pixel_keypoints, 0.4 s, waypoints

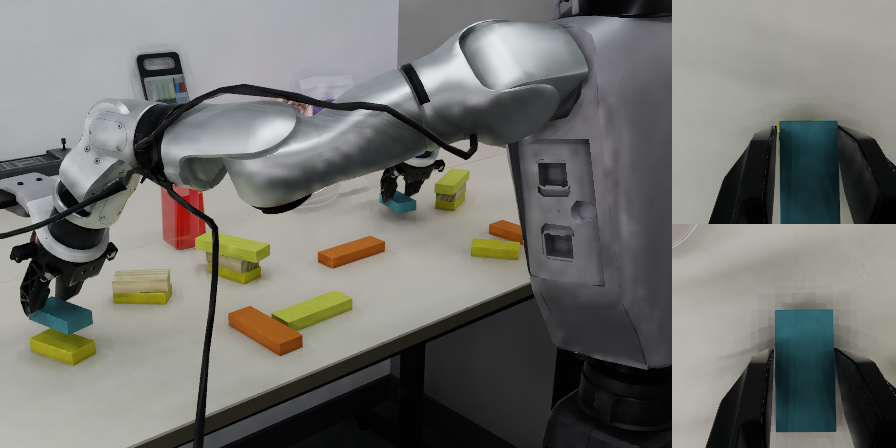R 88 -43 1174, -20 62 76, 92 -15 37, 29. L -281 74 790, -46 67 58, 58 -26 77, 29. Camera 386, 0 -94 -34

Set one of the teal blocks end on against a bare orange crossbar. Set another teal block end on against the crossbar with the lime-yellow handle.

R634312479583403475591399471 L261462468258579475237586508
